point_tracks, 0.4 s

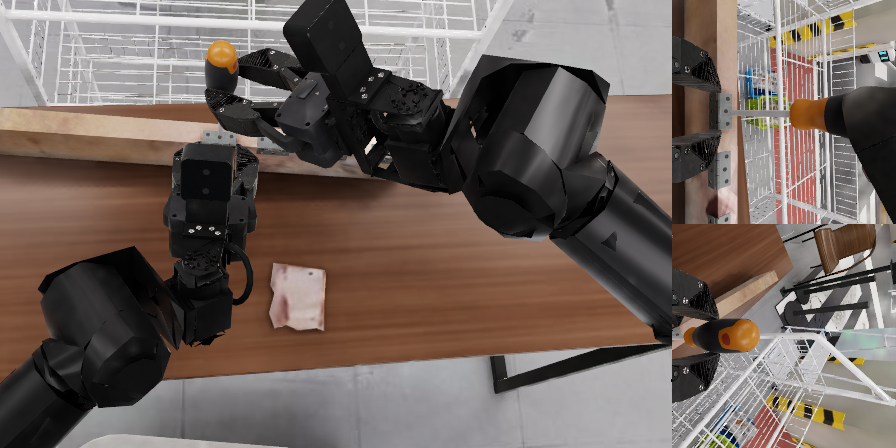R -112 -143 768, -74 -30 60, 57 -76 32, 32. L -139 -88 900, -5 -65 76, 99 7 12, 39. Camera 976, 14 -30 -94
0: (311.1, 107.7, 0.697)
1: (209.4, 100.3, 0.760)
2: (241.0, 64.8, 0.777)
10: (210.5, 214.0, 0.809)
11: (243.6, 151.7, 0.904)
12: (193.5, 147.8, 0.897)

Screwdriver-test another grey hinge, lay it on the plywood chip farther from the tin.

0: (312.3, 100.1, 0.685)
1: (213.6, 86.1, 0.750)
2: (235.5, 61.5, 0.761)
10: (199.4, 267.0, 0.779)
11: (223.8, 197.9, 0.876)
12: (181.2, 198.2, 0.869)
